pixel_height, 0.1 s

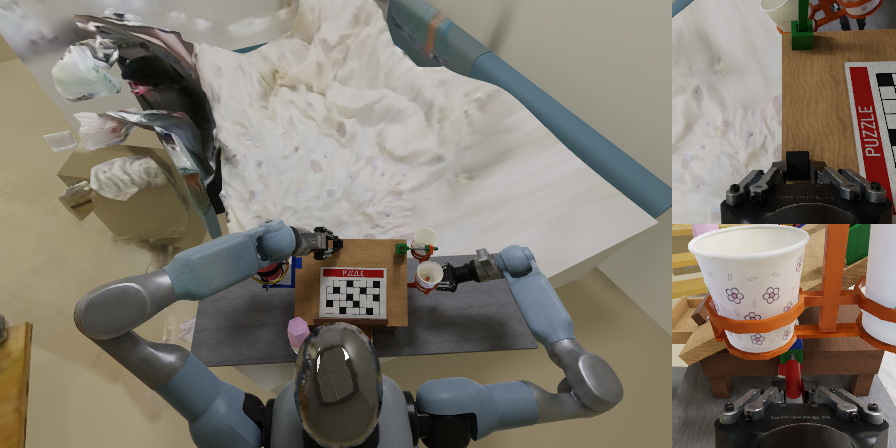R 241 1109 508, -87 50 0, 1 3 100, 16. L -9 972 579, 50 76 42, -1 49 -87, 24. Camera 1296, -1 83 56, 100 2 0

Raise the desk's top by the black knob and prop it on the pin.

R416285188500500500484 L339245326500500500476
